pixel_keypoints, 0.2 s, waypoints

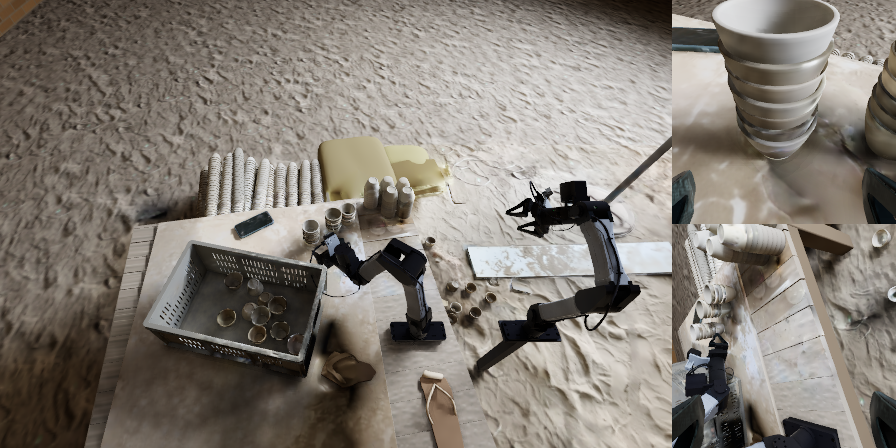R 619 -14 1180, -63 9 77, 66 58 48, 91. L -52 93 1397, -58 -40 71, 78 -50 36, 93. Camera 1255, 2 -59 -81

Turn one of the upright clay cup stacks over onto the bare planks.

R717489501673481503685507499 L495549548487516534468534537
